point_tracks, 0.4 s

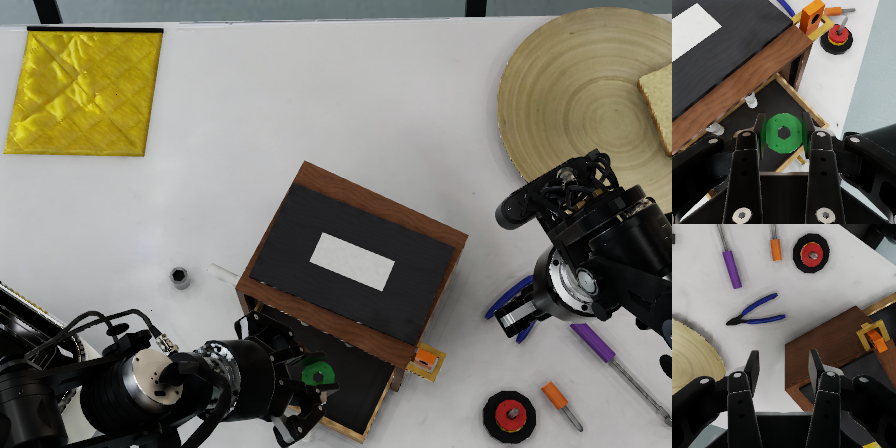R 200 74 995, -7 21 97, -86 48 -16, 47. L -17 156 1048, 59 8 80, 37 86 -35, 33. Camera 1175, 0 -33 -94
0: (576.0, 280.3, 0.878)
1: (567.6, 283.0, 1.001)
2: (511.4, 316.6, 0.990)
10: (242.8, 379.6, 0.952)
11: (329.0, 398.1, 1.039)
12: (310.4, 351.3, 1.058)

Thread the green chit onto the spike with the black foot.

0: (576.3, 280.5, 0.878)
1: (568.7, 282.8, 1.001)
2: (511.6, 316.9, 0.990)
10: (277.5, 334.2, 0.927)
11: (358.3, 346.4, 1.018)
12: (352.5, 327.9, 1.025)
